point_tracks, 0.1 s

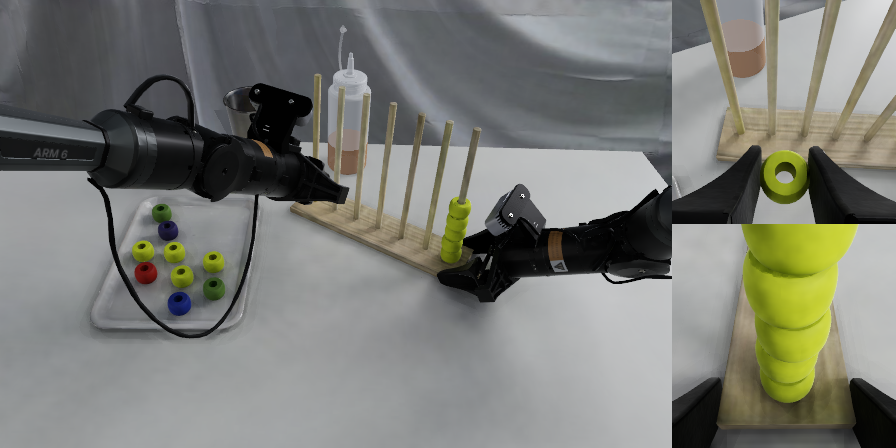R 174 51 698, -70 13 70, 54 -54 65, 71. L -33 -61 641, 41 -1 91, 86 35 -38, 27. Camera 513, 2 -74 -67
0: (543.8, 252.7, 0.614)
1: (446.3, 280.2, 0.668)
2: (470.8, 242.2, 0.727)
10: (259.8, 168.2, 0.531)
11: (326.1, 182.6, 0.632)
12: (295.8, 171.2, 0.650)

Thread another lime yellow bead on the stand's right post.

0: (544.0, 252.7, 0.614)
1: (447.6, 278.2, 0.671)
2: (469.9, 243.8, 0.724)
10: (299.9, 144.5, 0.490)
11: (365.0, 164.7, 0.588)
12: (343.3, 155.2, 0.603)
